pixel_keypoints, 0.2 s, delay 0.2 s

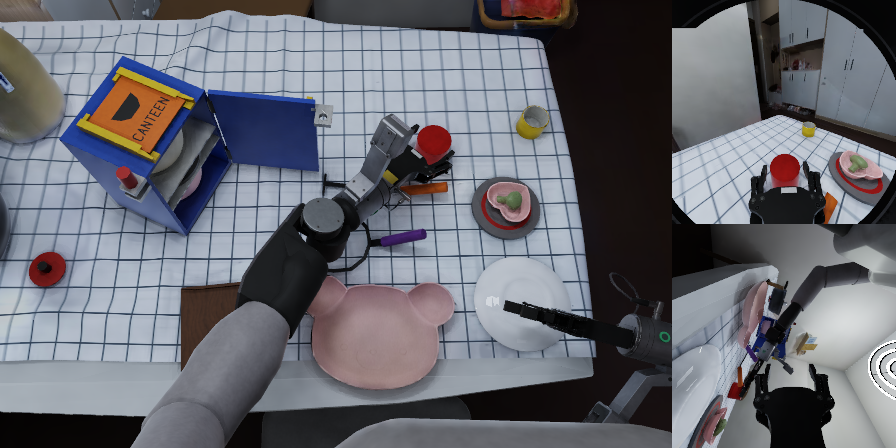R 248 114 728, -97 -26 4, -2 -7 -100, 69. L 157 -134 921, 67 -55 50, 72 65 -26, 68. Camera 856, 0 -37 -93

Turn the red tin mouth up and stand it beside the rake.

R774664500675624503697633497 L553430506616399506579356504
